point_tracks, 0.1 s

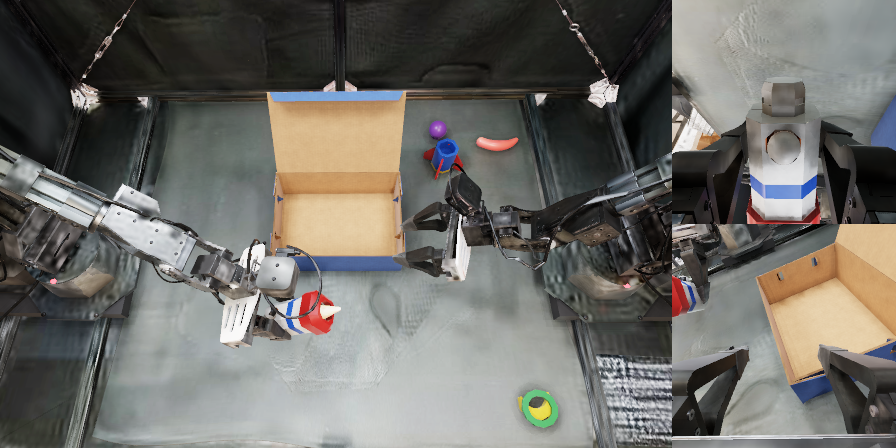R 114 30 769, -88 8 46, 28 -71 64, 61. L -76 151 727, 60 51 62, 12 -82 56, 48. Camera 828, -2 -43 -90
0: (476.7, 237.4, 0.714)
1: (399.0, 260.2, 0.743)
2: (407.8, 224.7, 0.795)
10: (232.3, 286.8, 0.653)
11: (291.9, 299.7, 0.745)
12: (284.1, 339.6, 0.708)

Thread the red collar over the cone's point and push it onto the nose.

0: (480.7, 221.1, 0.715)
1: (403.8, 243.7, 0.755)
2: (416.0, 211.5, 0.807)
10: (226.7, 286.0, 0.668)
11: (290.3, 302.2, 0.748)
12: (283.4, 333.2, 0.719)
